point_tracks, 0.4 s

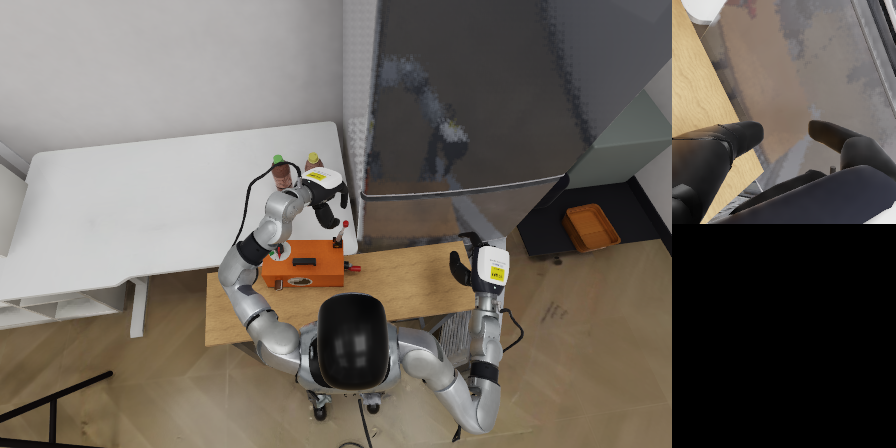R 333 59 983, -40 -43 81, 32 -89 -32, 40, tips -19 96 190, -20 149 198, -18 101 111, -37 101 107, -57 105 101. L 10 -28 942, 44 57 70, 38 -82 43, 38, tips 10 95 192, 12 149 197, 12 102 112, 31 108 109, 50 113 101. Camera 1120, -1 -46 -89
0: (491.2, 269.3, 0.886)
1: (453.6, 255.2, 0.992)
2: (463.1, 236.0, 0.973)
3: (-0.019, 0.096, 0.190)
4: (-0.020, 0.149, 0.198)
5: (-0.018, 0.101, 0.111)
6: (-0.037, 0.101, 0.107)
7: (-0.057, 0.105, 0.101)
10: (317.9, 183.6, 0.859)
11: (343.8, 204.3, 0.955)
12: (335.5, 222.3, 0.930)
13: (0.010, 0.095, 0.192)
14: (0.012, 0.149, 0.197)
15: (0.012, 0.102, 0.112)
16: (0.031, 0.108, 0.109)
17: (0.050, 0.113, 0.101)

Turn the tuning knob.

0: (491.2, 269.3, 0.885)
1: (453.2, 256.1, 0.993)
2: (463.6, 235.1, 0.972)
3: (-0.019, 0.097, 0.189)
6: (-0.038, 0.101, 0.107)
10: (308.8, 189.9, 0.880)
11: (326.3, 207.8, 0.992)
12: (318.2, 227.8, 0.961)
